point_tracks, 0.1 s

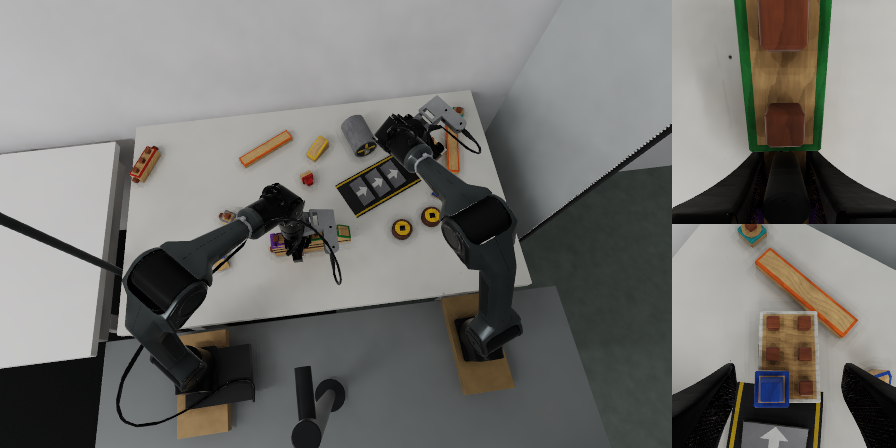R 219 -202 941, 42 3 91, 61 73 -30, 81. L -92 39 902, 3 36 93, 14 92 -36, 31. Camera 908, -2 -37 -93
0: (411.3, 132.4, 0.833)
1: (409.2, 131.2, 0.957)
2: (436.4, 157.6, 0.926)
10: (291.0, 222.1, 0.790)
11: (299.3, 250.1, 0.893)
12: (297.2, 230.3, 0.911)

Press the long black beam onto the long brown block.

0: (411.3, 132.4, 0.833)
1: (409.2, 131.2, 0.957)
2: (436.5, 157.6, 0.926)
10: (291.1, 230.1, 0.816)
11: (295.4, 253.6, 0.920)
12: (294.7, 246.1, 0.928)
